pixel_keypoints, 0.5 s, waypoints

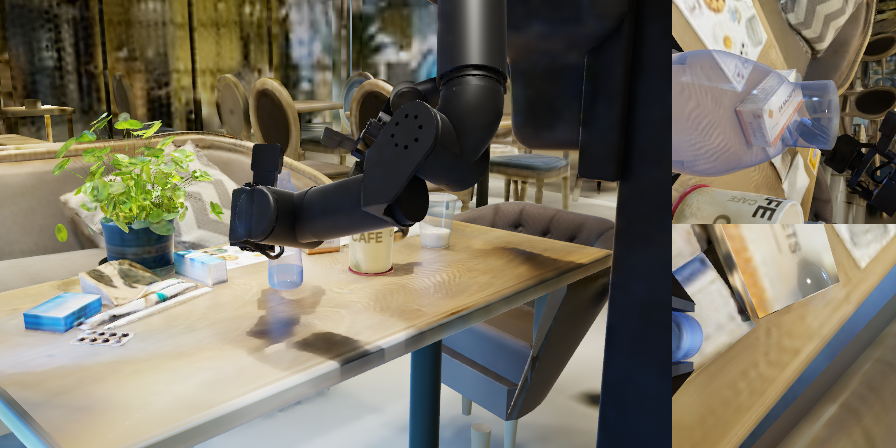R 11 -28 1657, -47 81 34, 8 -35 93, 32. L -91 16 1273, 17 13 98, 98 4 -18, 63. Camera 402, 0 -97 -23

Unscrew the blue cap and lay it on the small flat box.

R530421500505487509505483491 L432501500461515503439513497
